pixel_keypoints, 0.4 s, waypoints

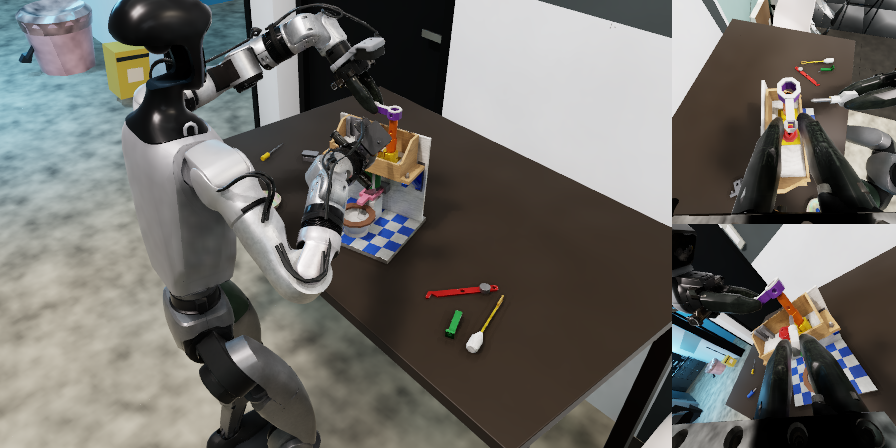R 58 -132 1086, 42 -32 85, 73 68 -10, 8. L 75 -229 1144, 58 80 11, -55 49 -67, 14. Camera 783, 0 -80 -60

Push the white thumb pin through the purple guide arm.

R503415501528387501535398501 L502247500535328506540323498
